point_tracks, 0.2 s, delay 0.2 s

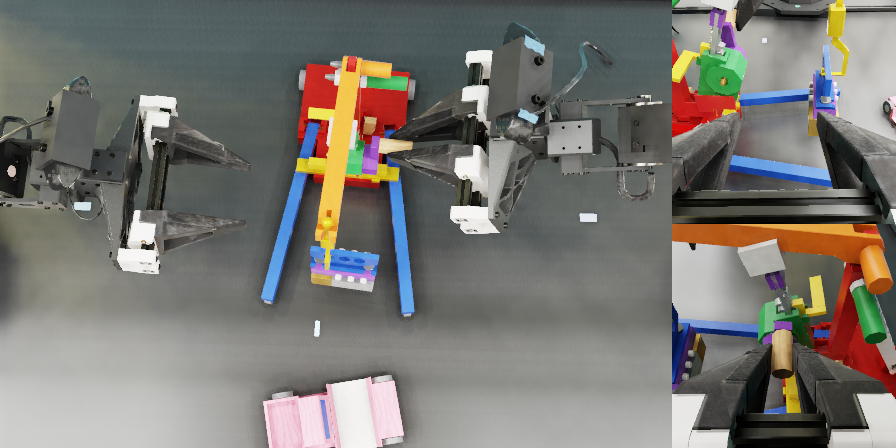R 58 -70 690, -90 0 44, 14 -95 26, 13. L -90 -27 687, 99 10 13, -6 96 -29, 50. Camera 780, -1 -27 -96
0: (535.9, 140.3, 0.636)
1: (398.7, 163.2, 0.685)
2: (402.8, 129.4, 0.694)
10: (98.3, 179.5, 0.672)
11: (232.2, 230.7, 0.677)
12: (239.5, 157.2, 0.697)

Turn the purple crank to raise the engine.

0: (533.8, 159.6, 0.638)
1: (397.9, 182.5, 0.688)
2: (400.4, 154.1, 0.695)
10: (98.4, 179.6, 0.672)
11: (232.2, 231.2, 0.677)
12: (239.7, 157.0, 0.697)
